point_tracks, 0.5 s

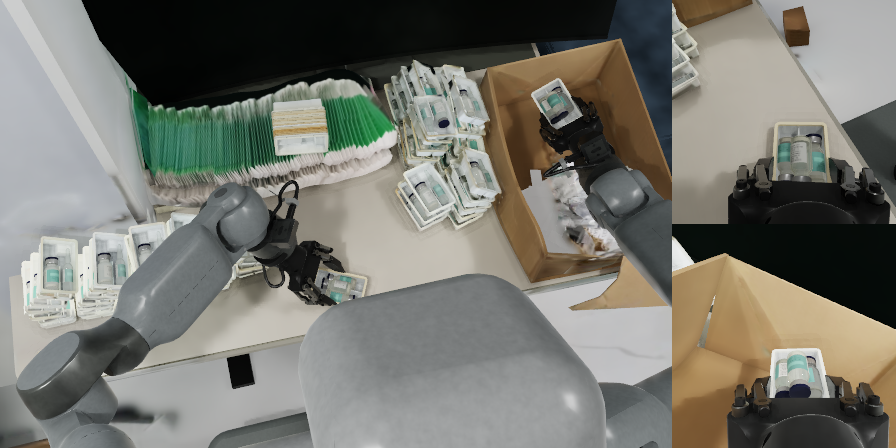R 417 -221 1471, -12 -60 79, 85 -48 -23, 60. L 5 116 1397, 58 43 69, -22 90 -38, 60. Camera 1350, 0 -39 -92
0: (580.5, 139.1, 1.376)
1: (537.9, 117.4, 1.480)
2: (576.6, 95.7, 1.462)
10: (297.5, 261.9, 1.314)
11: (334.0, 309.7, 1.382)
12: (343.9, 268.2, 1.412)

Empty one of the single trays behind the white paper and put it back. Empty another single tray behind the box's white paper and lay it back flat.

0: (581.0, 138.4, 1.376)
1: (554.6, 124.0, 1.494)
2: (561.1, 87.2, 1.447)
10: (297.6, 261.9, 1.314)
11: (334.2, 309.0, 1.382)
12: (343.7, 269.0, 1.411)
